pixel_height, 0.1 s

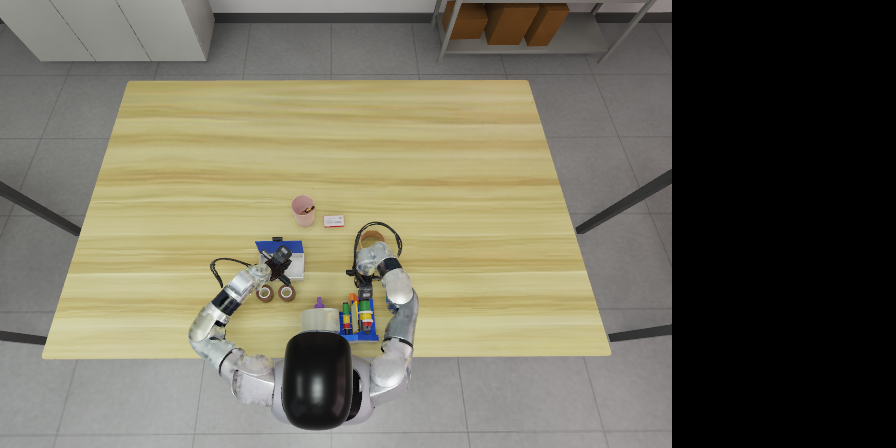R 86 1068 258, 0 98 -18, 100 1 6, 20. L -140 1011 318, 40 77 50, -78 0 63, 0. Camera 1101, 0 92 40, 100 0 0

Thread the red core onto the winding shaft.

R362286033500500500480 L290261084501500500500
